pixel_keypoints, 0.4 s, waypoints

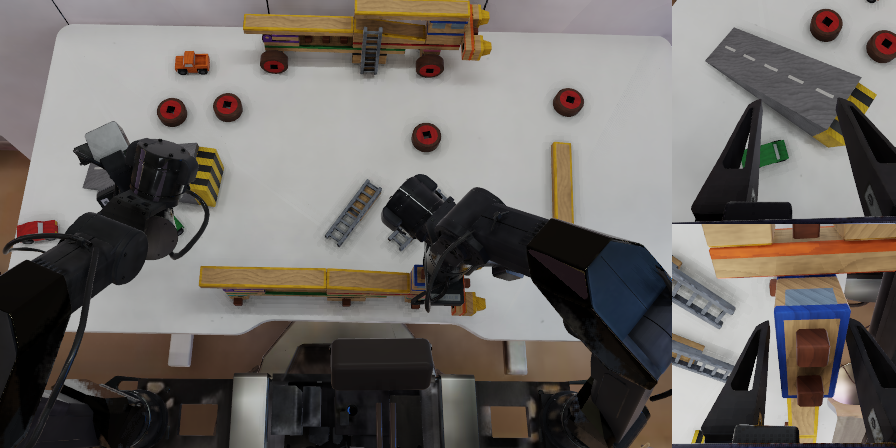R 146 80 863, 0 32 95, -2 95 -32, 47. L -273 -73 817, -34 -44 83, 88 -46 11, 47. Camera 954, 0 -32 -95

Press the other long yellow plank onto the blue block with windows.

R620536460601535467604608465 L312476500330405501284439500
